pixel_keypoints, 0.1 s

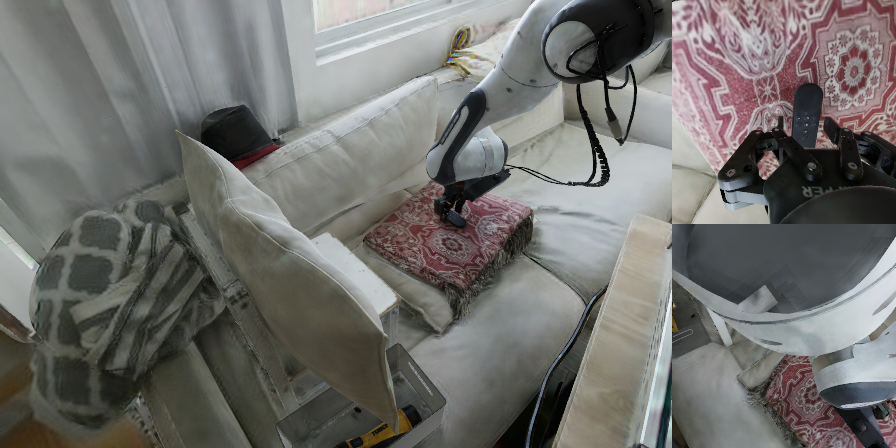R 351 -27 1105, 9 71 70, -81 46 -36, 61. Camera 925, -6 -72 -69

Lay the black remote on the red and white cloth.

R621431482626468487605489482
